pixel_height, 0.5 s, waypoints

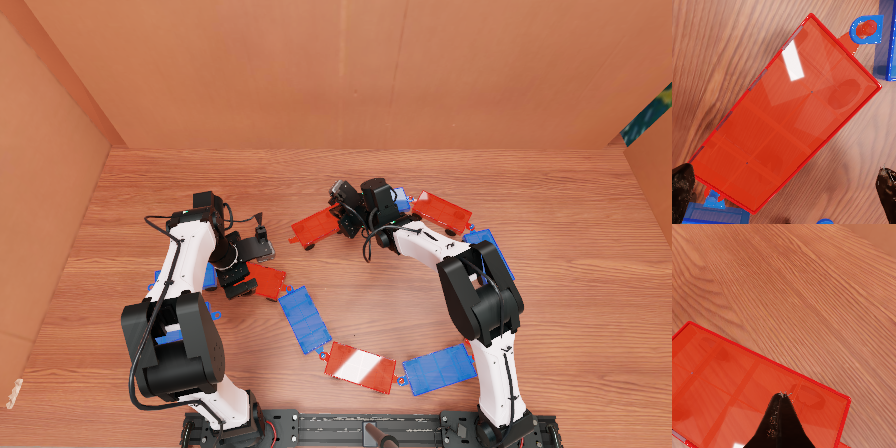R -21 815 483, -69 55 47, 56 0 83, 0. L -231 793 304, 17 99 2, 41 -5 -91, 97. Camera 890, -2 88 48, 100 2 0

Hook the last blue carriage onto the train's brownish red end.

R334211079501500501500 L185317101493515523501
